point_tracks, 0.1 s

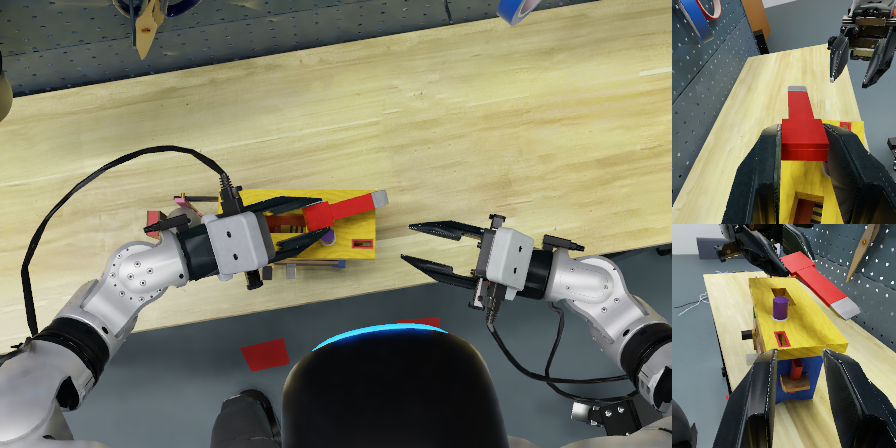R 78 20 898, -96 -23 15, 25 -96 9, 26. L -20 -6 876, 92 -28 28, 27 96 7, 24. Camera 1029, 0 -17 -99
0: (537.5, 273.6, 0.881)
1: (410.2, 266.8, 0.896)
2: (421.5, 221.5, 0.900)
10: (194.1, 254.1, 0.843)
11: (321.0, 239.5, 0.878)
12: (308.3, 195.4, 0.874)

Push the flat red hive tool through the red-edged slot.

0: (537.8, 303.5, 0.912)
1: (417.0, 280.6, 0.916)
2: (433.3, 238.2, 0.923)
10: (194.0, 243.4, 0.828)
11: (318.8, 226.8, 0.870)
12: (315.2, 206.1, 0.867)
